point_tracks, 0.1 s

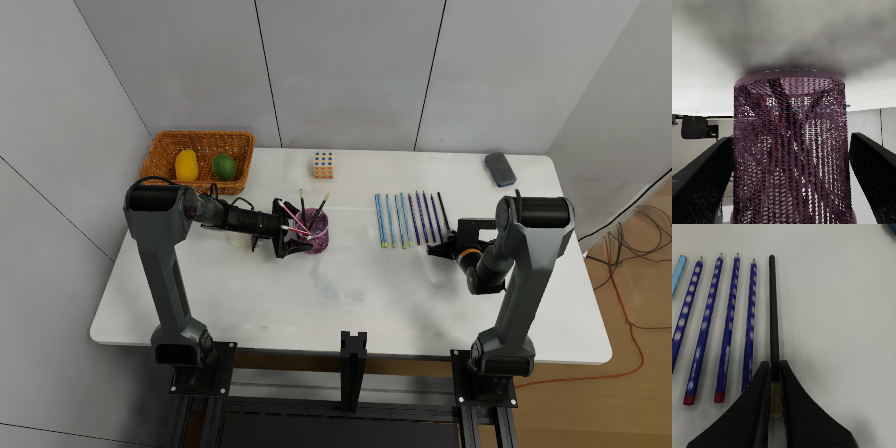R 301 29 1037, -5 -39 92, 100 -7 3, 6. L -78 20 1009, 87 16 46, -13 -83 55, 84. Camera 916, -1 -53 -85
0: (467.9, 256.7, 0.927)
1: (446.6, 235.6, 1.037)
2: (456.5, 234.9, 1.037)
10: (259.6, 224.1, 0.953)
11: (303.2, 215.2, 1.037)
12: (307.0, 249.6, 0.981)

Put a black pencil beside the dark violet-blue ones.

0: (468.5, 257.1, 0.925)
1: (448.4, 235.7, 1.035)
2: (456.0, 235.2, 1.035)
10: (259.6, 224.2, 0.953)
11: (303.4, 216.2, 1.035)
12: (306.9, 248.6, 0.982)
